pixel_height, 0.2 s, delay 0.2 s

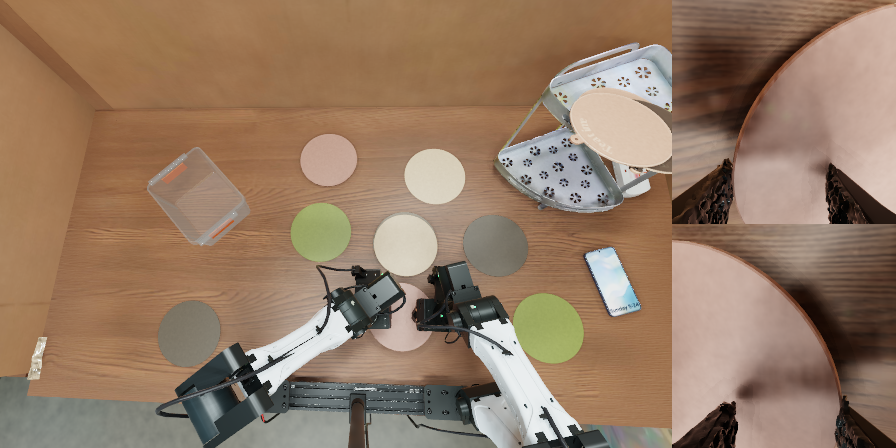R 154 897 28, -26 96 2, 96 26 -4, 47. L 34 903 32, 26 97 0, 97 -26 0, 45. Camera 945, -6 96 27, 100 6 0

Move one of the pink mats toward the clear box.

R366304073497501519499 L344308071501514481499
